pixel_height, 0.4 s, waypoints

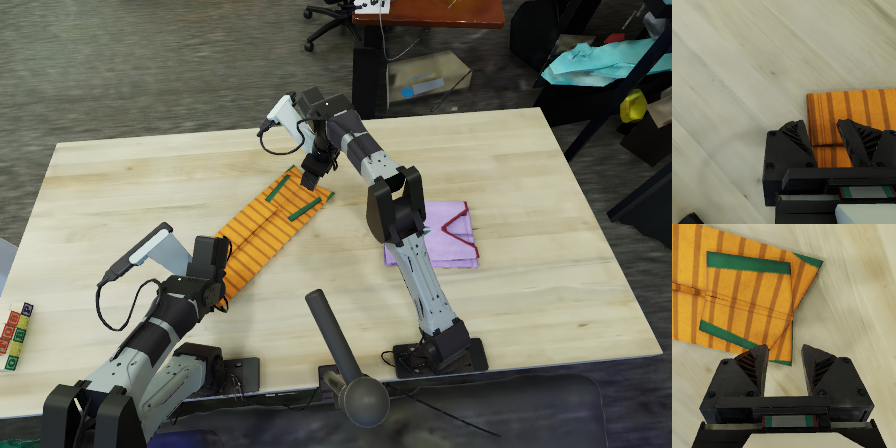R -61 800 579, -22 97 9, 43 2 90, 40. L -356 802 314, -54 72 44, 64 0 77, 39. Camera 851, -1 87 48, 100 1 0

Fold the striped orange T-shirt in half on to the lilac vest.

R323186031501501500499 L190278031500491500501
